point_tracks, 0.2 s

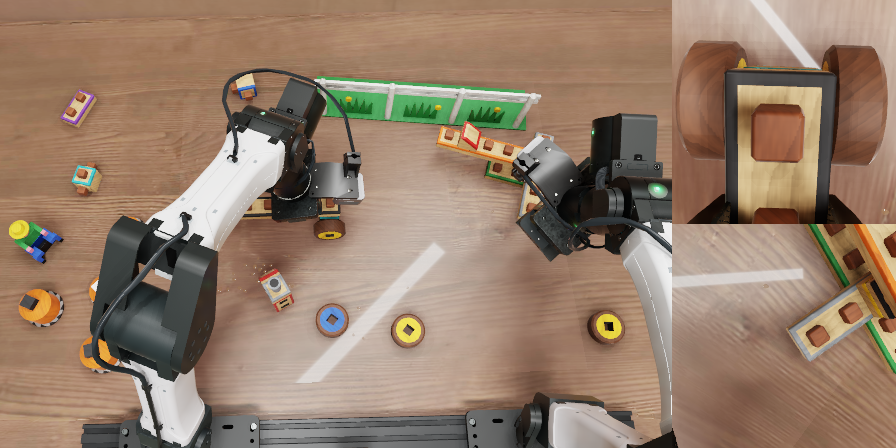R 294 -21 787, -5 -3 100, 74 -67 2, 78. L -45 -30 891, 19 30 93, 5 95 -32, 31. Camera 903, 0 -33 -94
0: (592.8, 209.0, 0.667)
1: (523.3, 232.6, 0.786)
2: (575.3, 185.2, 0.788)
10: (286.3, 175.4, 0.779)
11: (308.0, 220.1, 0.883)
12: (306.8, 189.4, 0.899)

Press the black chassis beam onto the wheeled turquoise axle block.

0: (592.9, 209.1, 0.667)
1: (523.3, 232.8, 0.786)
2: (575.5, 185.3, 0.788)
10: (287.2, 176.2, 0.787)
11: (307.6, 212.7, 0.895)
12: (307.2, 200.9, 0.901)
